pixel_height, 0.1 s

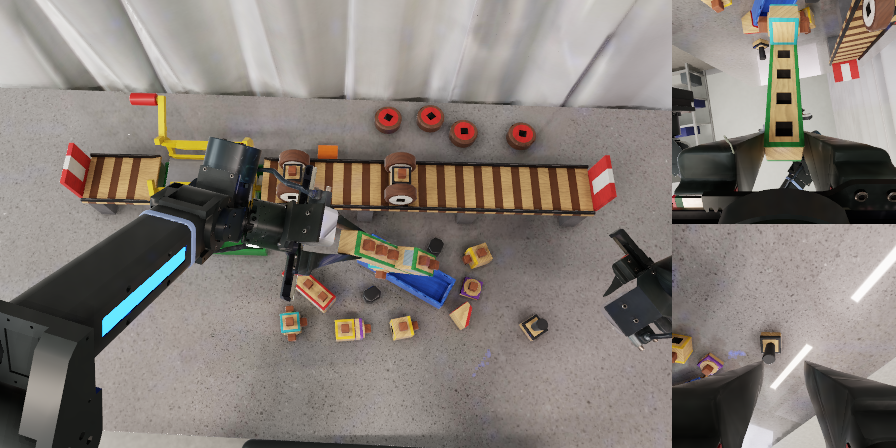R 396 704 127, -22 97 -11, 52 2 -85, 32. L 17 615 188, 92 37 -10, 17 -16 97, 31. Camera 845, -1 94 33, 100 1 0

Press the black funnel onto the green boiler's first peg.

R591309116497500499499 L355250229504509497469
